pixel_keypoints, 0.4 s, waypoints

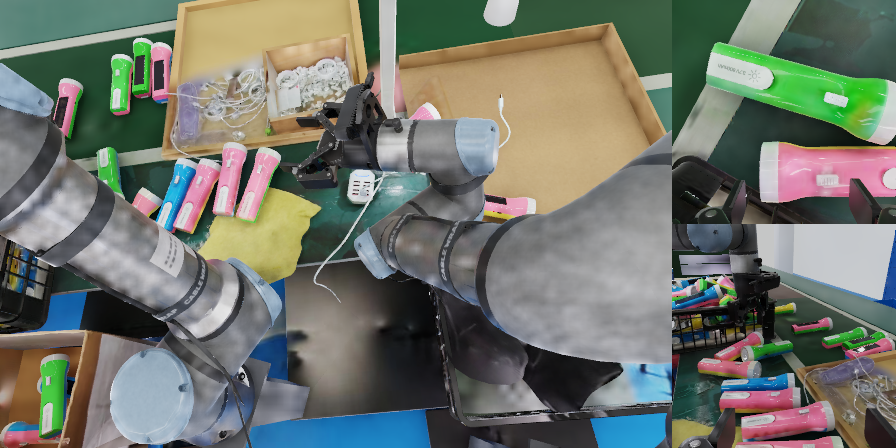R -77 -134 686, -89 -10 45, 27 -90 35, 88. L -582 -90 881, 8 34 94, 60 73 -32, 73. Camera 776, -12 -39 -91

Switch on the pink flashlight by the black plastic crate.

R519382500445420501464343498 L194405518246469515228422517
